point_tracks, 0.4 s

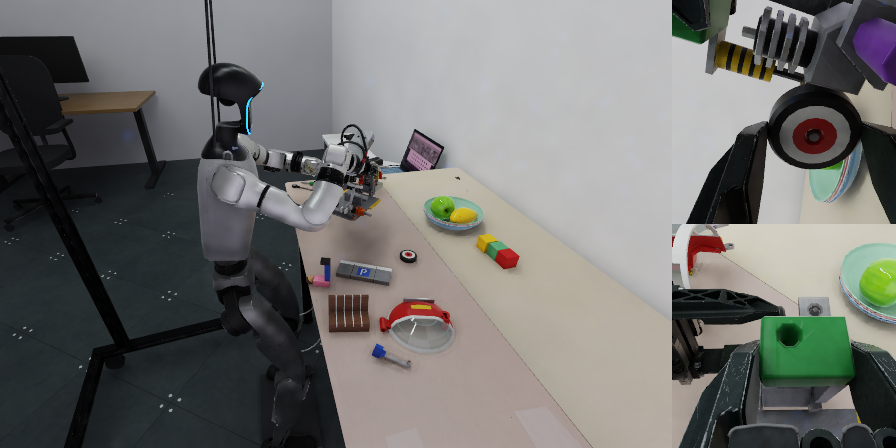R 94 -153 961, 51 4 86, 81 31 -50, 40. L 104 -128 1037, 83 31 -47, -16 93 34, 48. Camera 587, 0 -85 -53
0: (348.8, 162.1, 0.858)
1: (360.2, 167.9, 0.976)
2: (378.3, 172.7, 0.946)
10: (337.4, 172.9, 1.093)
11: (367.7, 192.9, 1.049)
12: (371.9, 171.4, 1.026)

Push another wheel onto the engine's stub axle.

0: (347.8, 161.8, 0.861)
1: (364.1, 168.8, 0.970)
2: (370.2, 170.4, 0.960)
10: (338.4, 172.9, 1.097)
11: (369.4, 185.9, 1.040)
12: (371.4, 178.1, 1.035)
